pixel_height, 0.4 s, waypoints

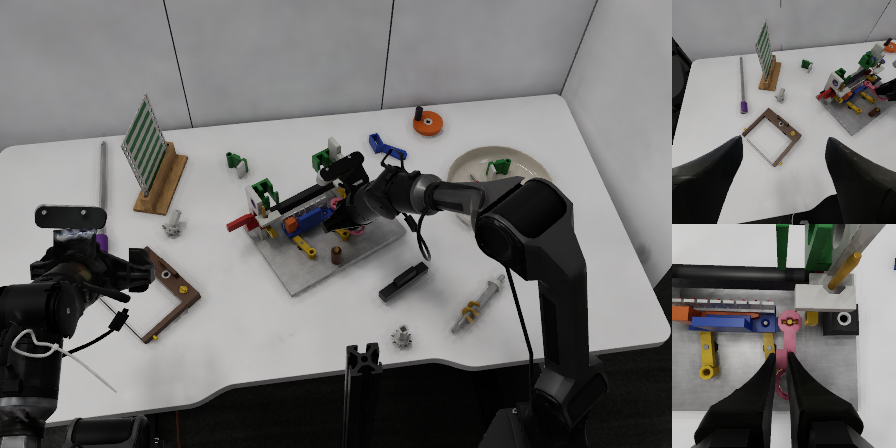R 23 972 693, -28 86 42, 83 0 56, 9. L -288 744 461, 3 69 72, 100 -1 -3, 73. Camera 1039, 0 82 57, 100 0 0

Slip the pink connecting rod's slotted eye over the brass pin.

R345216061499500499491 L113257296500500500499
